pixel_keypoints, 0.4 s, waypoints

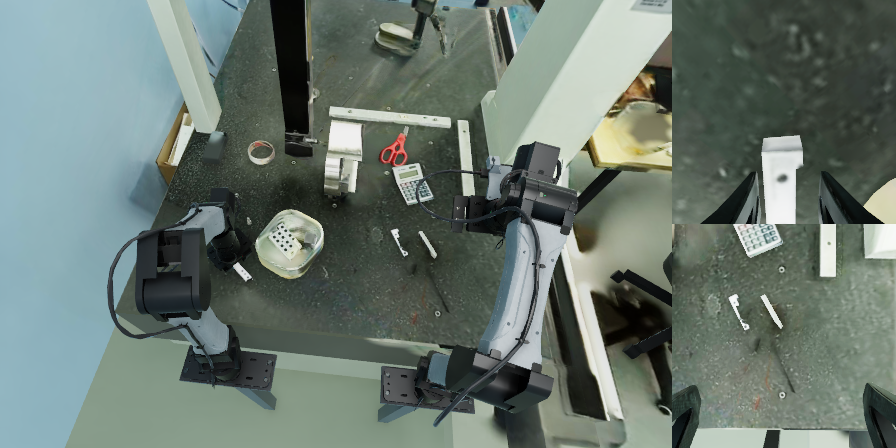R 287 -7 748, 0 8 100, 100 9 -1, 98. L -266 102 1000, -2 49 87, 72 -60 35, 36. Camera 932, 2 -52 -85

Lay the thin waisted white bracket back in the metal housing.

R669485500 L390529502408553499393570500
